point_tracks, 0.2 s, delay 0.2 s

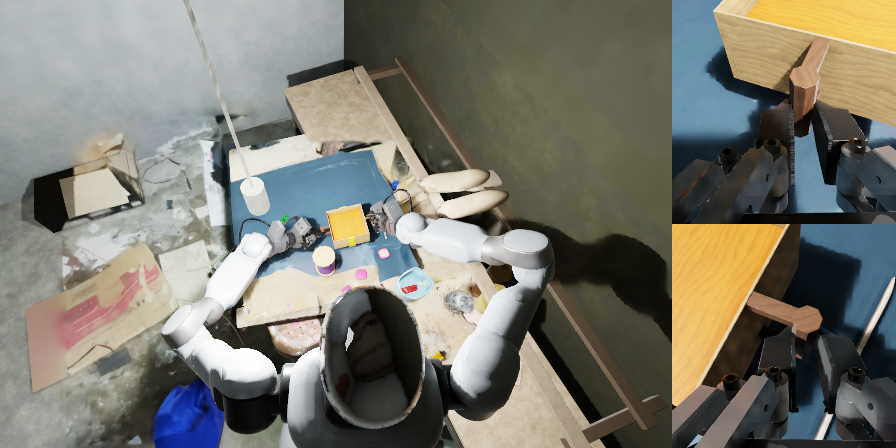R 139 -16 1446, -32 -10 94, 82 -53 22, 14. L -49 30 1443, 75 -16 64, 56 68 -48, 14. Camera 1342, -2 -50 -87
0: (386.8, 222.9, 1.333)
1: (369.1, 222.2, 1.442)
2: (376.3, 217.5, 1.450)
10: (296.9, 237.7, 1.366)
11: (325.4, 235.0, 1.434)
12: (320.5, 228.8, 1.451)

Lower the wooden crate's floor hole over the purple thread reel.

0: (388.1, 218.0, 1.301)
1: (371.5, 216.8, 1.412)
2: (375.9, 214.0, 1.416)
10: (295.9, 233.7, 1.333)
11: (324.1, 229.7, 1.405)
12: (321.1, 226.0, 1.414)
